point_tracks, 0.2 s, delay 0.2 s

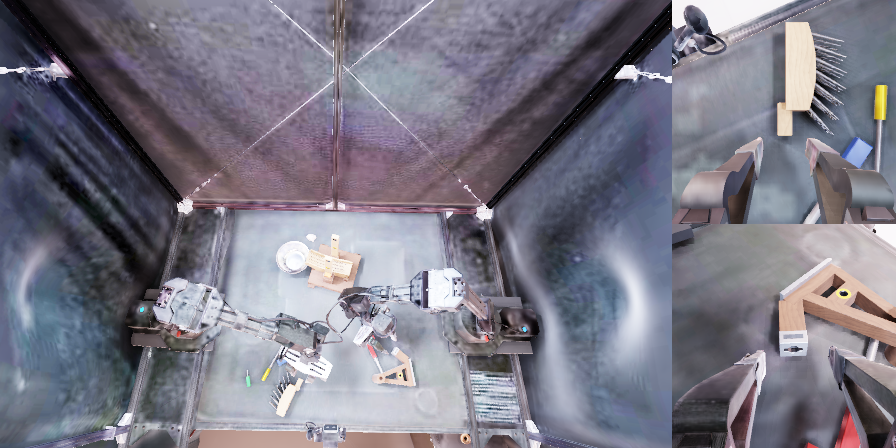R 172 388 1036, 66 73 19, -61 66 -44, 44. L -105 460 973, -15 69 71, -91 -38 17, 35. Camera 1142, 1 -42 -91
0: (365.5, 319.6, 1.014)
1: (394.8, 336.7, 1.050)
2: (384.1, 353.1, 1.022)
10: (304.3, 361.3, 0.888)
11: (293.1, 372.4, 0.978)
12: (309.3, 380.8, 0.968)

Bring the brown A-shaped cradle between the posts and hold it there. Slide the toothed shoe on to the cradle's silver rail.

0: (366.3, 320.2, 1.021)
1: (396.2, 337.2, 1.053)
2: (385.5, 353.7, 1.026)
10: (304.3, 361.3, 0.888)
11: (292.9, 372.3, 0.978)
12: (309.4, 380.8, 0.968)
